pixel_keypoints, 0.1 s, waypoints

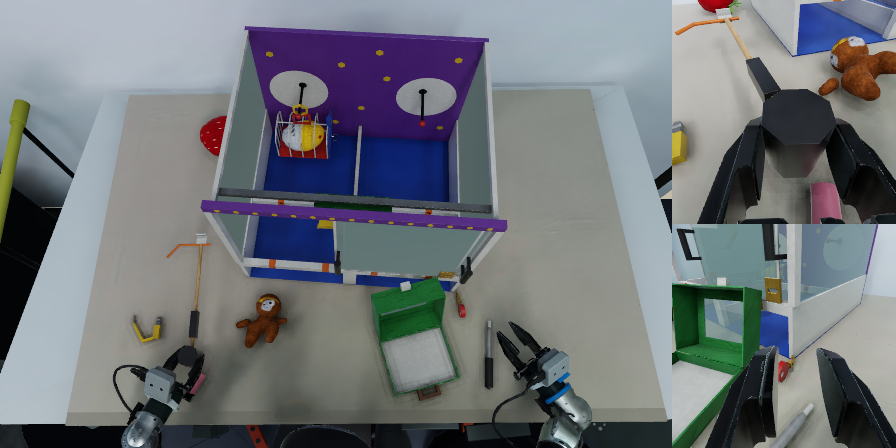R 329 208 929, -55 -76 34, 83 -51 21, 29. L -288 262 970, 36 -71 60, 93 35 -15, 38. Camera 1044, -1 -39 -92

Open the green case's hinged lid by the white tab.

R714743500659673500681650501 L330747518367670525357666519
